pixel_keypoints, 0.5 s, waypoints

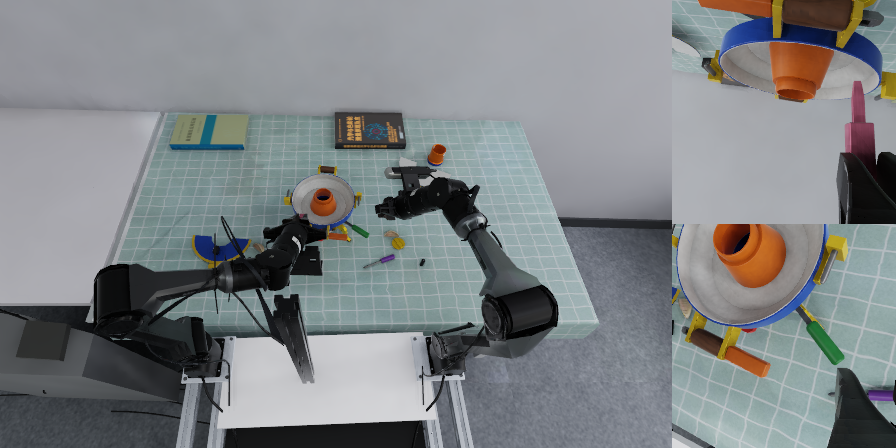R 127 -31 897, -43 14 89, 89 -8 44, 24. L -83 -10 863, 13 -45 88, -99 -1 14, 13. Camera 968, 2 -52 -85

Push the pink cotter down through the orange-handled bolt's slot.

R557467515517491493532488505 L460537532464498525473499530
